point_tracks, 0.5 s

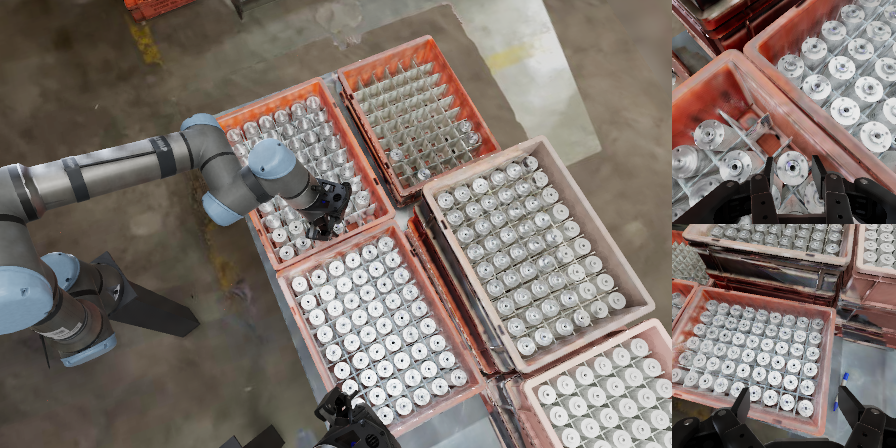R 60 319 786, 39 -7 92, 63 74 -21, 88. L 0 4 1103, 39 40 83, -31 90 -29, 42. Camera 1265, 0 -30 -95
0: (345.2, 452.6, 0.675)
1: (351.3, 389.2, 0.797)
2: (393.4, 442.7, 0.774)
10: (314.1, 203.3, 1.003)
11: (331.9, 237.7, 1.094)
12: (340.2, 213.9, 1.112)

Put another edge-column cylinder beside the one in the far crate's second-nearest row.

10: (314.5, 204.5, 1.011)
11: (332.1, 238.5, 1.101)
12: (340.2, 215.1, 1.119)
